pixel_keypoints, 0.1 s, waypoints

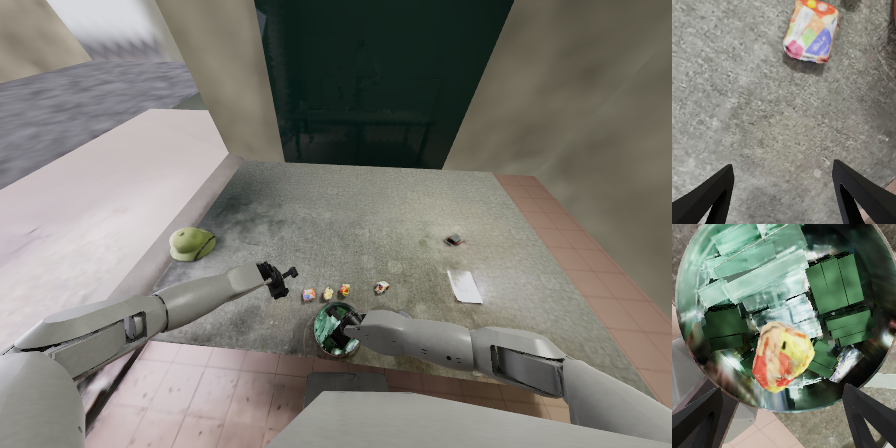R 34 448 791, -11 56 82, 69 -55 47, 83. L -256 309 894, 12 58 80, 50 66 -56, 66. Base. Camera 1047, 0 -63 -77

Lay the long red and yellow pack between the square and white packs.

R515658507500680501518646509 L437584499450611496444584504 B500500500
